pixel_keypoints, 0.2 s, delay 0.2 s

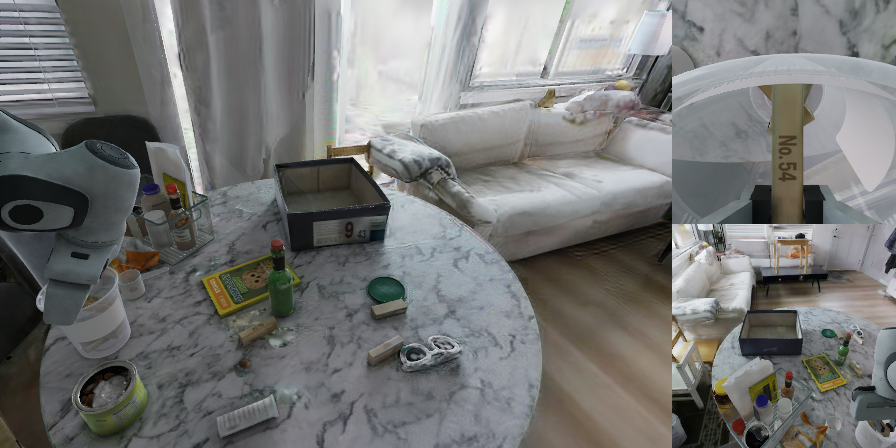R -452 125 595, -48 79 37, 29 55 -79, 15. Camera 568, 3 -83 -56

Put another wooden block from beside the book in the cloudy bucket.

R253529500241601496236620503
